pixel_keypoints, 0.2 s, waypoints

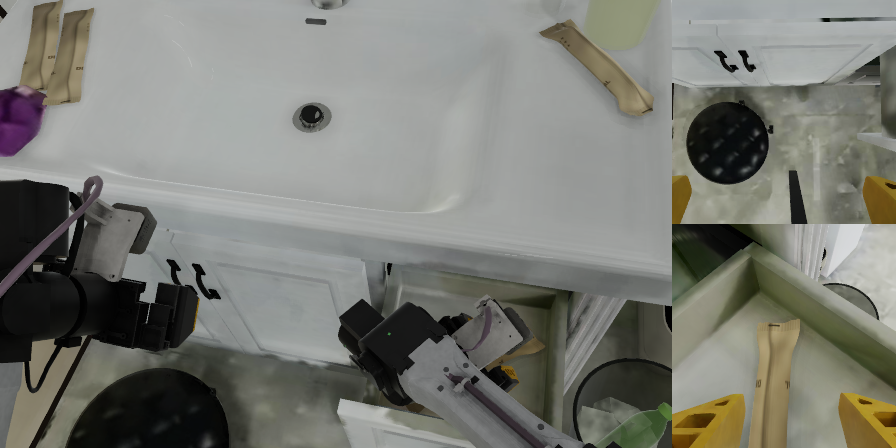R 204 170 802, 73 0 69, 47 72 -50, 49. L -211 83 658, 22 9 97, 96 15 -23, 94. Camera 588, -12 -53 -84

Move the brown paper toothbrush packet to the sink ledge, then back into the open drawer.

R602713454641649462675722462 L233621500
